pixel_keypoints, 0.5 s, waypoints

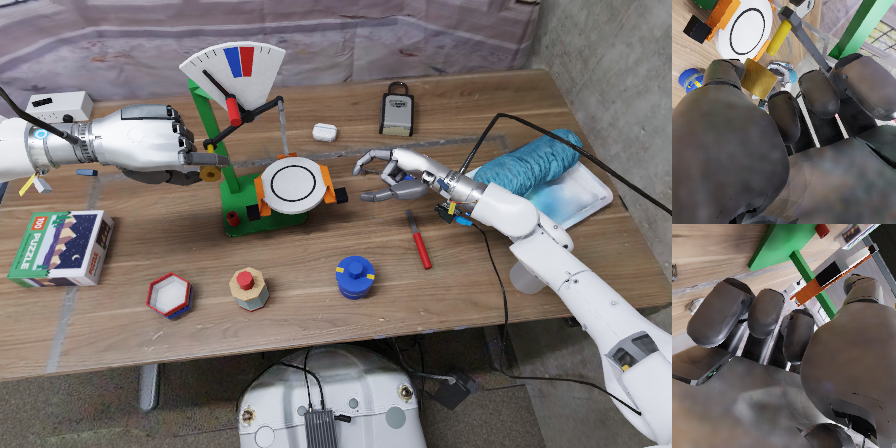R 52 -76 780, -88 39 26, 23 85 -48, 46, tips -48 -137 237, -46 -193 238, -14 -136 142, 7 -136 145, 23 -142 130. L -207 -88 643, 39 6 92, 84 -44 -32, 29, tips -36 145 230, -37 187 232, -12 139 144, 10 141 147, 28 145 133. Camera 788, 0 -50 -86

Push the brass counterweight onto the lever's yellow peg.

R583402500522420502531464498t500500500i500500500m500500500 L315386511379409518369418502t500500500i500499500
